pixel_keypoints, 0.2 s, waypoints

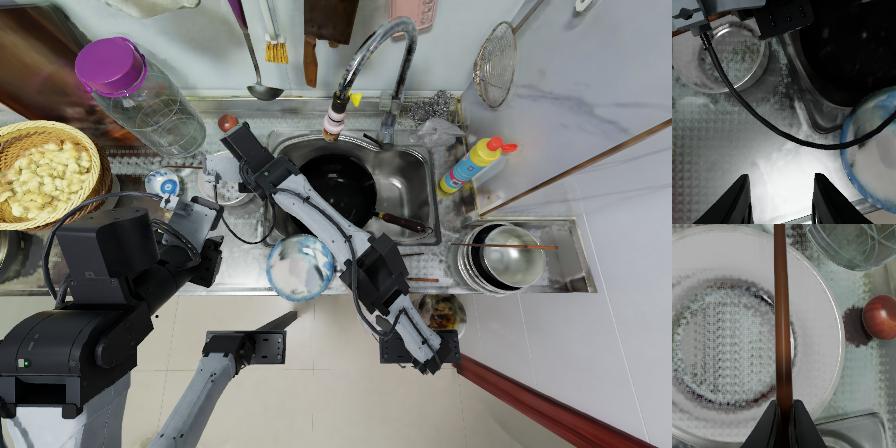R -247 -141 631, -61 -21 76, 4 -97 -23, 7. L -231 26 446, 1 -34 94, 93 34 11, 30. Camera 704, 1 -25 -97

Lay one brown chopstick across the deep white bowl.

R423427541407432534406421538 L332572500387527499362515501
